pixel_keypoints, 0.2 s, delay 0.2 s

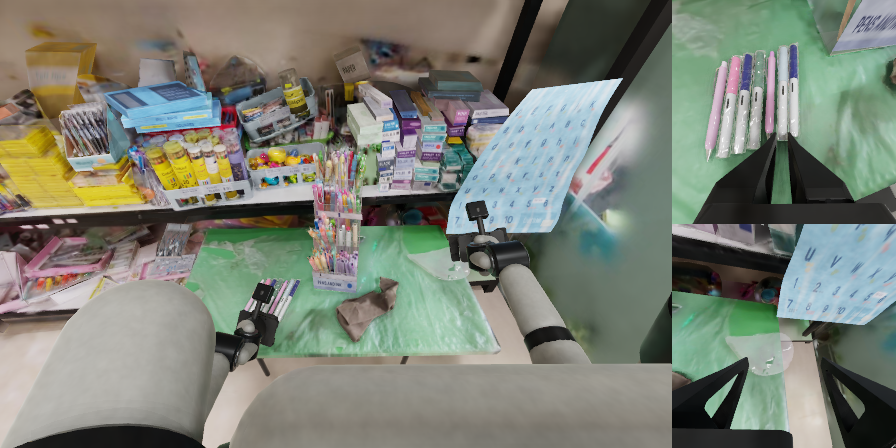R 365 47 800, 17 -8 98, 97 -16 -18, 89. L -178 263 815, 22 9 97, 95 20 -23, 13. Base. Camera 781, -2 -70 -71

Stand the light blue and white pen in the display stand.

R649537500616531499654521501 L415656510443643507430637510 B500500500
